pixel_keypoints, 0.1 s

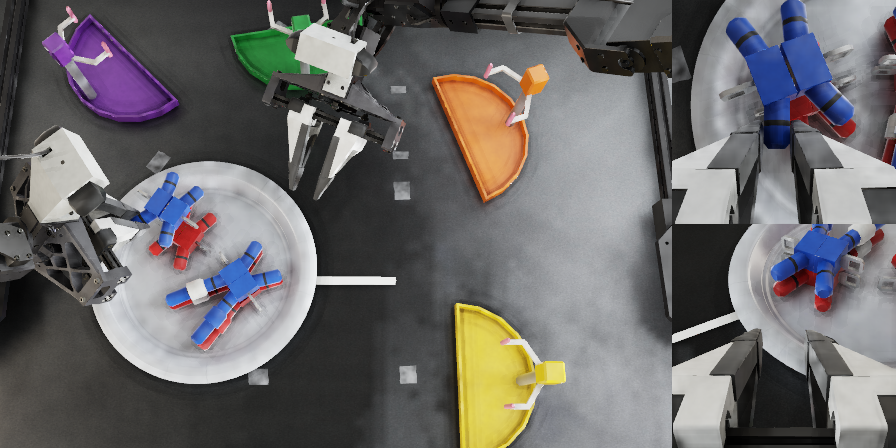R -32 -43 774, -36 92 12, -91 -38 16, 23. L -219 -2 764, 51 -10 85, 59 76 -26, 14. Camera 802, 0 -28 -96

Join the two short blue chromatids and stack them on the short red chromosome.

R511288500491453500452430500 L208521521304511522295489516
